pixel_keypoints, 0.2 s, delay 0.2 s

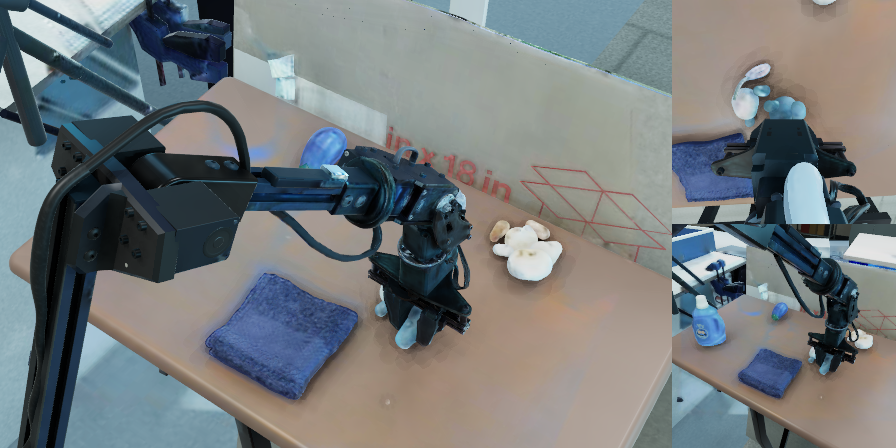R 69 86 785, 2 69 72, 78 44 -44, 18. Camera 655, 0 -69 -72

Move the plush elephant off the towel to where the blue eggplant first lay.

R584517508545626516609685499
